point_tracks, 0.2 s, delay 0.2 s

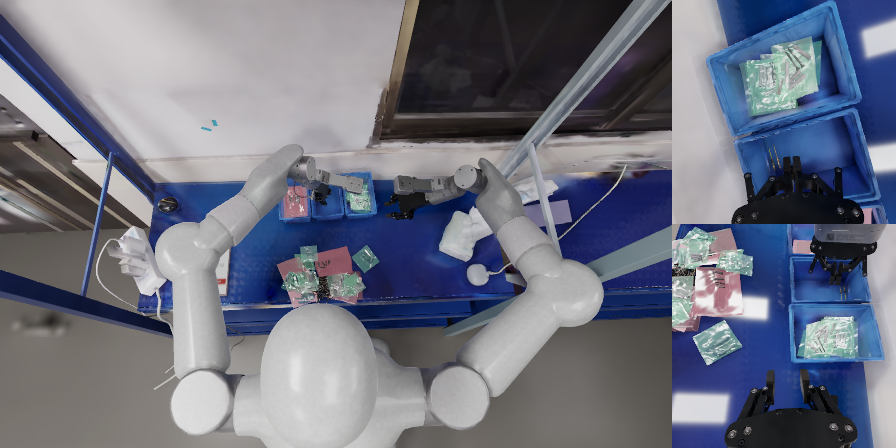R 160 -43 1146, -71 26 66, -10 -96 27, 28. L -26 -100 1218, 29 16 94, -15 98 -12, 2. Camera 1163, 0 -36 -93
0: (426.3, 196.5, 1.067)
1: (392.1, 217.0, 1.139)
2: (389.8, 201.3, 1.152)
10: (314.2, 181.6, 1.105)
11: (327.1, 195.1, 1.217)
12: (328.2, 188.1, 1.219)

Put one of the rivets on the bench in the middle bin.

0: (426.3, 196.5, 1.067)
1: (392.1, 216.9, 1.139)
2: (389.8, 201.4, 1.152)
10: (315.3, 183.6, 1.126)
11: (327.8, 196.4, 1.238)
12: (328.7, 190.2, 1.240)
